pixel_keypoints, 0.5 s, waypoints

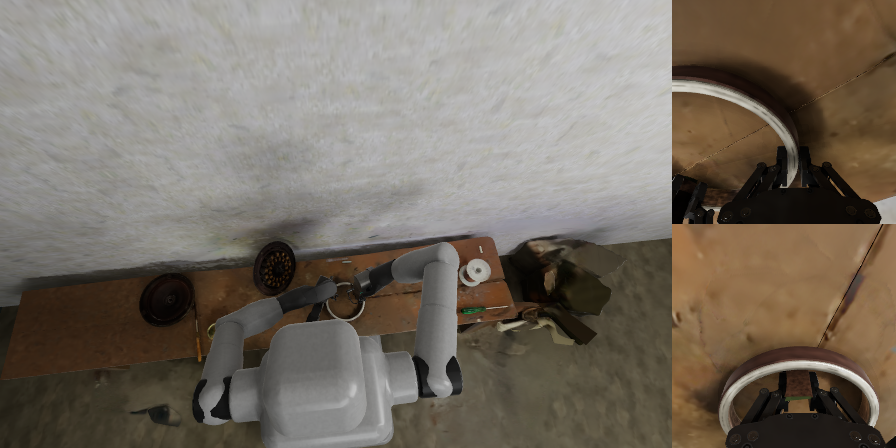R 85 300 1363, -7 43 90, 46 82 -35, 16. L -31 296 1365, 6 27 96, -89 -41 17, 11. Camera 1393, -1 -39 -92

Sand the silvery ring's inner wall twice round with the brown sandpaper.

R523597500518603498520610502 L488613492488614492492614495
